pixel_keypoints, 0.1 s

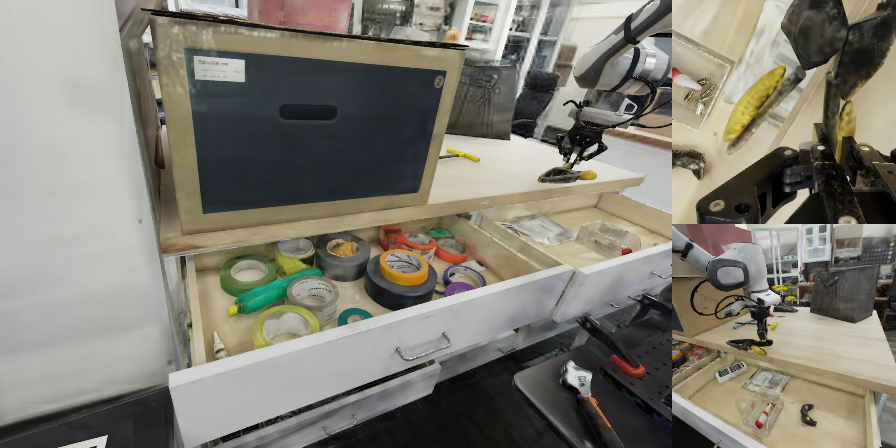R 695 -170 973, -12 85 50, -79 -39 47, 12. Camera 313, 9 -87 -48

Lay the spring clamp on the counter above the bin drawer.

R738346542726407539717404534
